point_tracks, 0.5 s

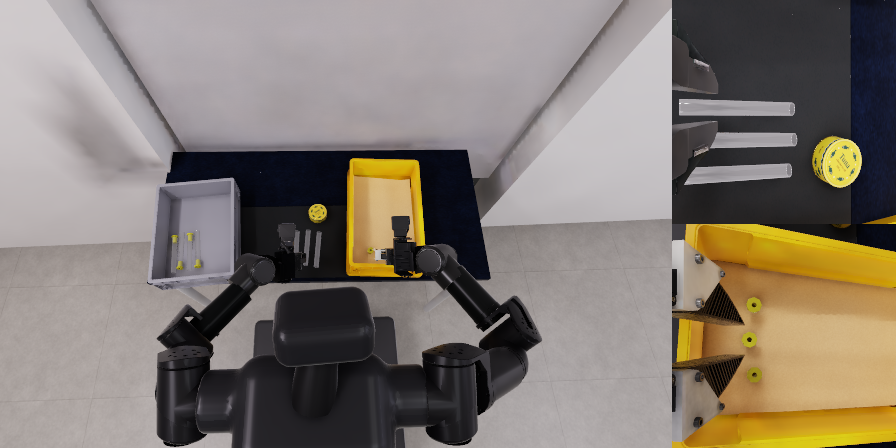R 189 103 1352, -2 2 100, 100 -3 2, 35. L -154 109 1372, -1 -11 99, 100 1 1, 25. Camera 1385, 1 -39 -92
0: (394.5, 254.8, 1.232)
1: (380.9, 252.9, 1.352)
2: (396.2, 252.4, 1.353)
10: (290.2, 260.7, 1.253)
11: (300.1, 253.8, 1.372)
12: (287.7, 253.7, 1.372)

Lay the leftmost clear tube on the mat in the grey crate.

0: (391.8, 252.9, 1.284)
1: (378.8, 251.2, 1.403)
2: (393.6, 250.8, 1.404)
10: (291.7, 256.5, 1.308)
11: (301.0, 250.1, 1.427)
12: (289.2, 250.0, 1.427)
